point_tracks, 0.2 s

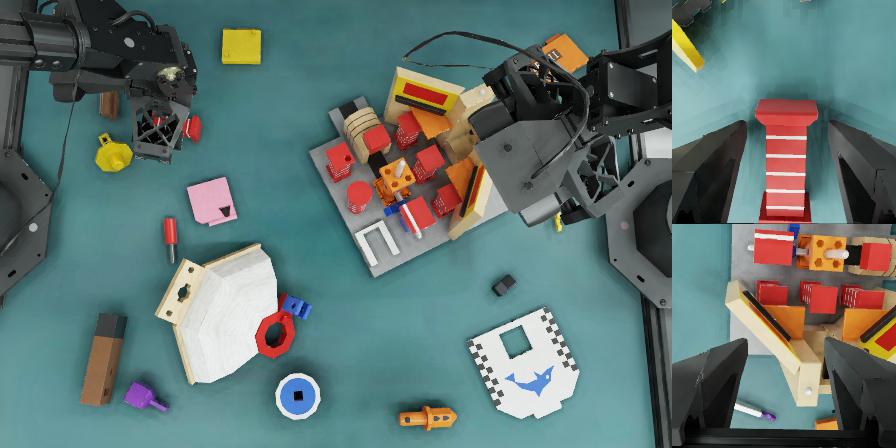R 160 -59 583, -36 21 91, -50 -87 0, 43. L -238 -138 803, -29 19 94, 10 -97 23, 44. Camera 784, 3 -21 -98
0: (586.9, 119.7, 0.473)
1: (512.8, 191.9, 0.583)
2: (481.0, 136.8, 0.583)
10: (163.5, 87.6, 0.691)
11: (166.5, 101.6, 0.811)
12: (158.6, 145.2, 0.796)

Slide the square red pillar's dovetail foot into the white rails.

0: (577.9, 123.7, 0.482)
1: (509.7, 194.6, 0.592)
2: (477.8, 140.6, 0.593)
10: (163.4, 87.6, 0.691)
11: (166.0, 103.2, 0.810)
12: (158.7, 143.7, 0.797)
